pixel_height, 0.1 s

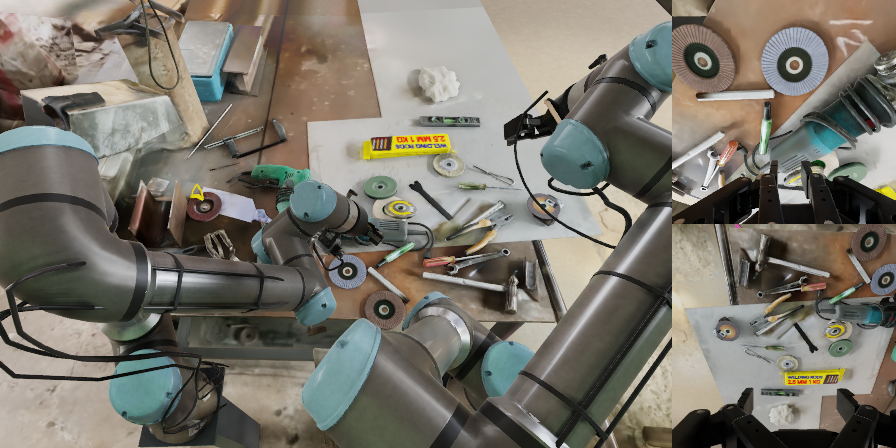R 360 535 539, -1 88 48, -100 -1 -1, 87. L 79 831 533, 43 84 33, -66 5 75, 28. Camera 969, -1 83 55, 100 1 0

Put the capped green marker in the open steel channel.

L384240139507517500499
